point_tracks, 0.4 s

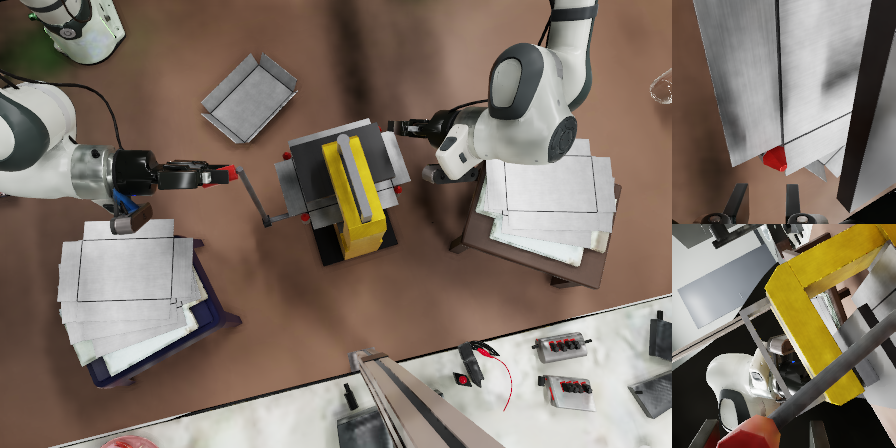R -189 -85 747, 99 0 14, -14 -28 95, 51. L 129 -203 921, -59 -23 77, -81 12 -58, 24. Camera 1078, 0 -21 -98
0: (149.3, 172.8, 0.730)
1: (221.6, 177.7, 0.713)
2: (226.0, 170.3, 0.781)
10: (442.7, 130.3, 0.828)
11: (390.1, 126.6, 0.908)
12: (405.4, 126.8, 0.934)

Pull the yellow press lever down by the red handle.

0: (143.5, 174.5, 0.723)
1: (216.9, 180.7, 0.708)
2: (221.2, 172.6, 0.776)
10: (446.3, 131.1, 0.824)
11: (393.3, 128.0, 0.905)
12: (408.6, 127.9, 0.930)
